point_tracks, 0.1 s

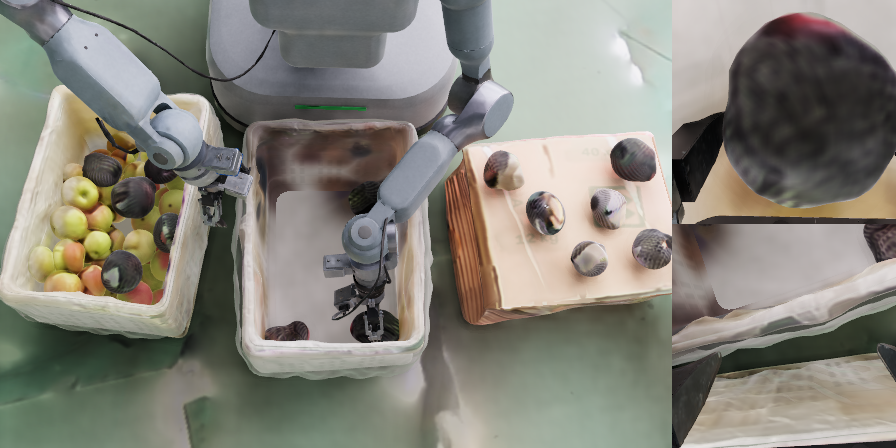R -204 -41 1692, 22 35 91, -24 93 -30, 100. L 87 236 1851, 10 71 70, 1 -70 71, 89. Camera 1924, 2 -34 -94
0: (211.3, 179.3, 1.583)
1: (240.9, 175.6, 1.710)
2: (224.4, 231.5, 1.674)
10: (372.5, 297.1, 1.767)
11: (375.7, 313.4, 1.889)
12: (376.8, 353.6, 1.812)

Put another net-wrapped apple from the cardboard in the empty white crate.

0: (199.7, 176.4, 1.584)
1: (226.8, 171.5, 1.712)
2: (213.5, 227.9, 1.677)
10: (371.2, 297.8, 1.775)
11: (374.9, 320.4, 1.885)
12: (375.8, 345.7, 1.837)
